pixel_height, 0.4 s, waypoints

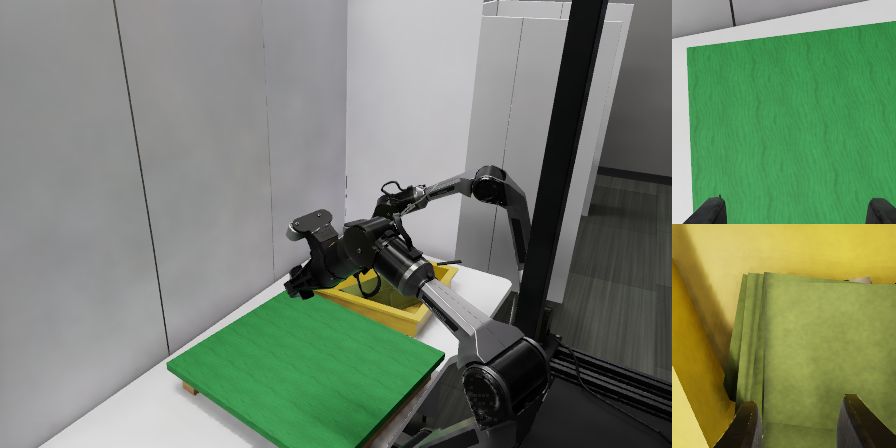R 64 752 1275, -30 93 20, 79 12 60, 24. L -54 501 805, -48 68 55, 75 0 66, 46. Camera 866, 0 43 90, 100 0 0

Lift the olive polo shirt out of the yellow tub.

R349291048506506503499 L305284365500500500499
